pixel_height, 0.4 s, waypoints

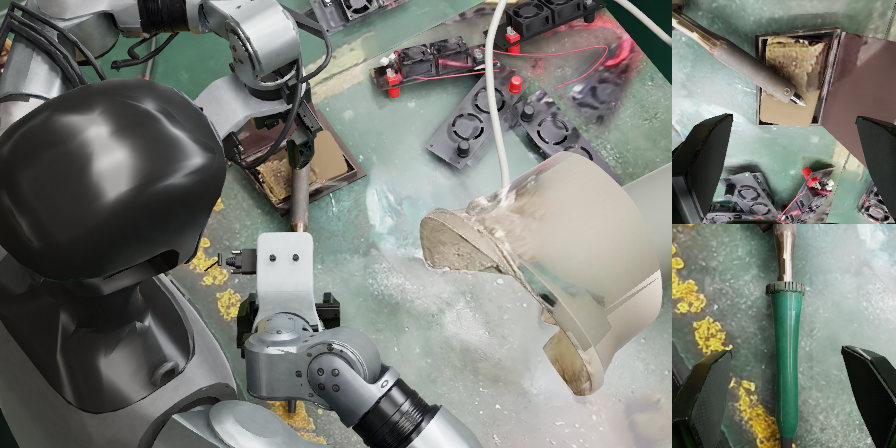R -43 917 311, 0 81 58, 100 0 -1, 61. L -57 886 484, 2 100 1, -52 0 85, 72. Camera 998, 0 92 40, 100 0 0

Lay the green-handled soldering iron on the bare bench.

R294300071500500500494 L282132113500500499499
